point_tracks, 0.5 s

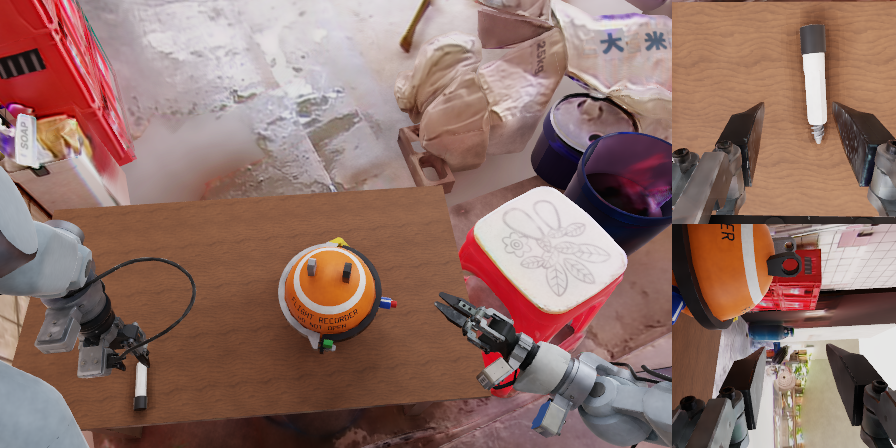R 182 133 770, -80 -51 30, -1 -50 -87, 42. L -368 258 827, 9 69 71, -99 12 0, 44. Camera 1381, 0 -50 -87
0: (507.8, 343.6, 0.733)
1: (439.5, 308.0, 0.796)
2: (446.7, 295.3, 0.743)
10: (105.1, 330.8, 0.741)
11: (117.5, 367.4, 0.827)
12: (152.2, 363.1, 0.827)

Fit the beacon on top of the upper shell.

0: (507.7, 343.6, 0.733)
1: (439.4, 308.2, 0.797)
2: (446.8, 295.1, 0.742)
10: (103.1, 329.4, 0.753)
11: (113.0, 366.6, 0.837)
12: (148.7, 360.9, 0.840)
